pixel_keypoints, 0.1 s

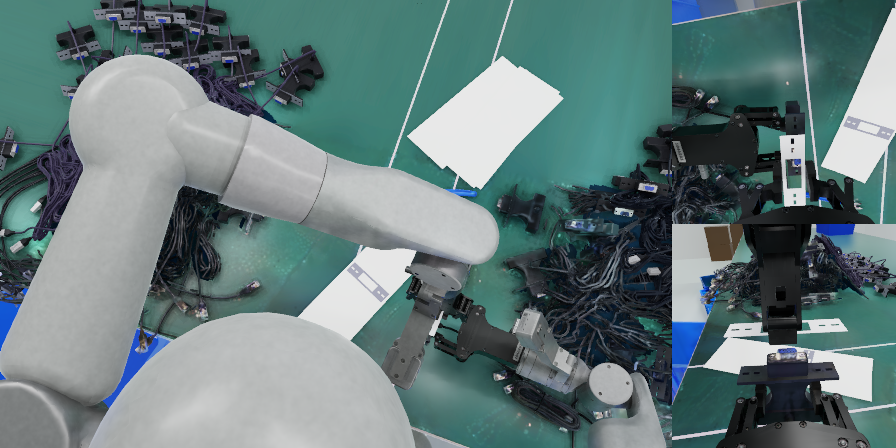R 161 151 959, -89 -35 28, 43 -84 33, 41. L 149 123 892, 10 40 91, -90 -36 26, 22. Camera 1044, 0 -36 -93

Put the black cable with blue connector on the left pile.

R675688500599651507603634493 L603587508588618505608630509
